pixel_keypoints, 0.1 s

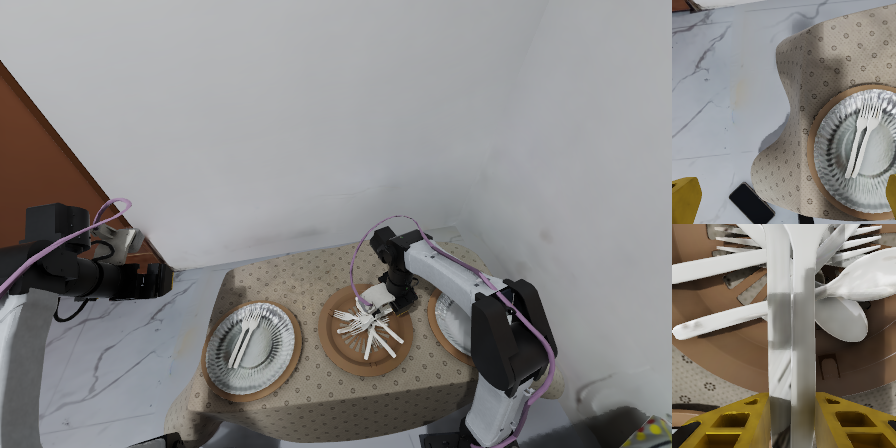R 154 216 764, 3 70 71, -46 -63 63, 20. L -394 120 572, -3 27 96, 100 -6 4, 94. Camera 795, -2 -69 -73

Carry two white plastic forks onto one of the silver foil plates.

R565580487562625492556611486 L257582500334586500273593499
